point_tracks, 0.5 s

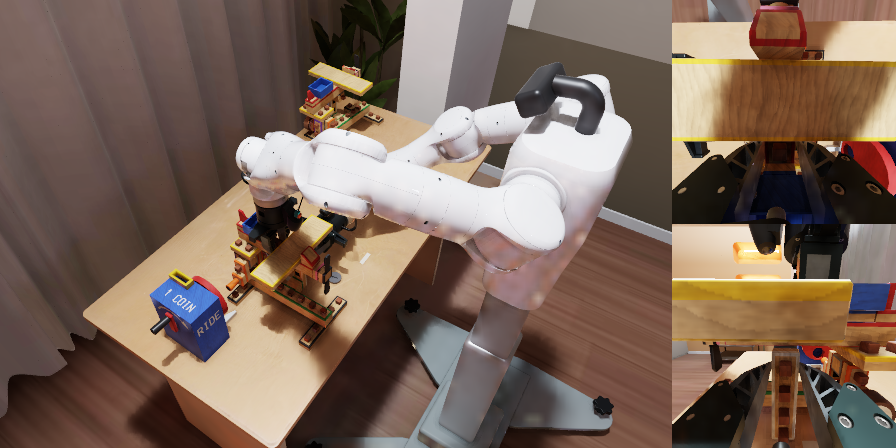R -87 72 1213, -57 58 -58, -82 -40 40, 31. L -138 52 1174, 2 71 70, -56 59 -58, 31. Camera 1036, 0 -70 -71
0: (328.6, 224.7, 1.282)
1: (308.2, 258.4, 1.203)
2: (291.5, 249.4, 1.223)
10: (271.5, 208.6, 1.090)
11: (269.9, 253.1, 1.160)
12: (283.8, 239.6, 1.189)

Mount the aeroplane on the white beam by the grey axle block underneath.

0: (328.6, 224.8, 1.282)
1: (303.1, 255.7, 1.209)
2: (296.5, 252.2, 1.217)
10: (273.8, 206.5, 1.096)
11: (276.5, 246.7, 1.175)
12: (281.9, 241.4, 1.186)
